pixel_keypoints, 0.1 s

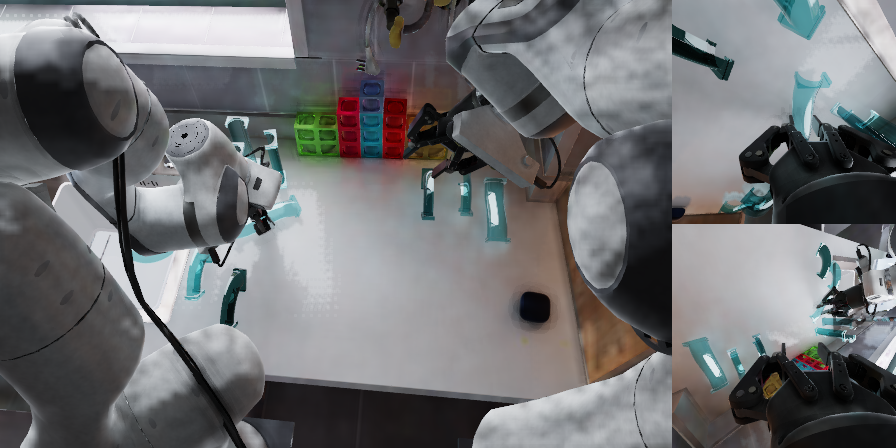R 143 -102 903, -52 41 75, -82 -49 -29, 58. L -142 -15 1071, 19 31 93, -45 -81 37, 36. Camera 1117, -6 -53 -84

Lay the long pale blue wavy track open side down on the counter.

R636350500604428501566389499 L409458507429485500433497512
